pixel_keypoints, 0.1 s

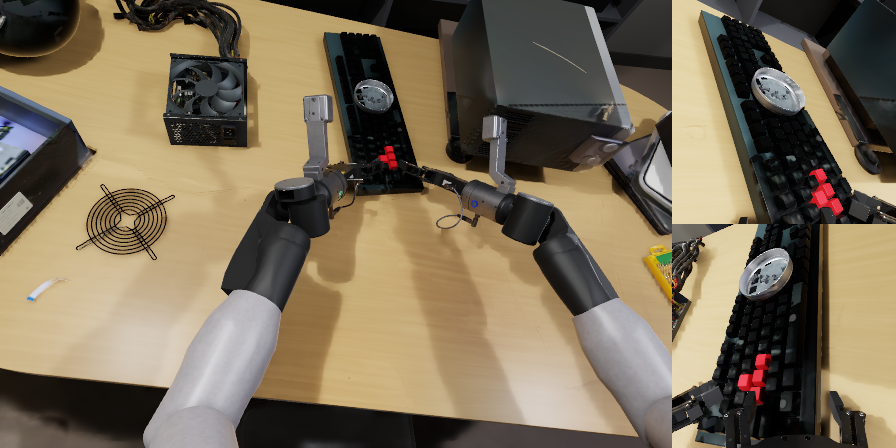R 166 -116 881, -61 -40 69, 73 7 68, 70. L 45 -121 859, 38 -35 86, 92 2 -40, 70. Camera 726, 18 -44 -88

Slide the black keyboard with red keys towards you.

R622447494563414495589425495 L504436498547412500505415500
